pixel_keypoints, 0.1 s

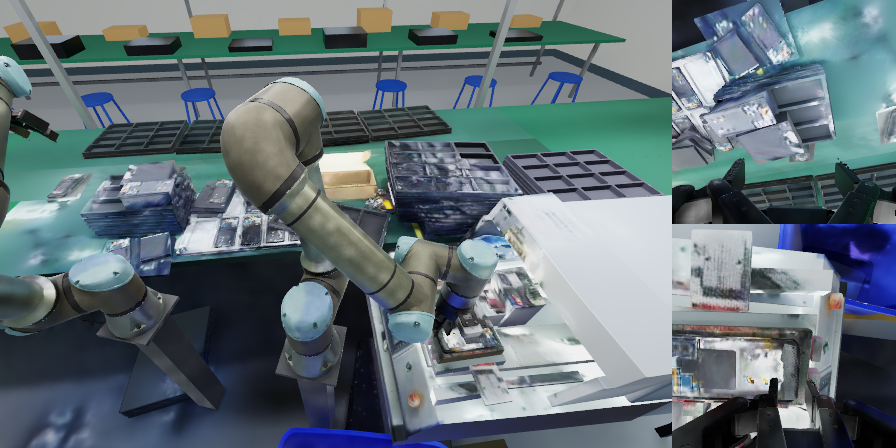R 282 285 797, 1 73 69, -99 11 -10, 29. L -814 -242 824, 9 31 95, -98 -12 14, 88. Camera 1566, -1 -73 -69

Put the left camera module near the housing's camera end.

R614605483613641485593646484 L158327500
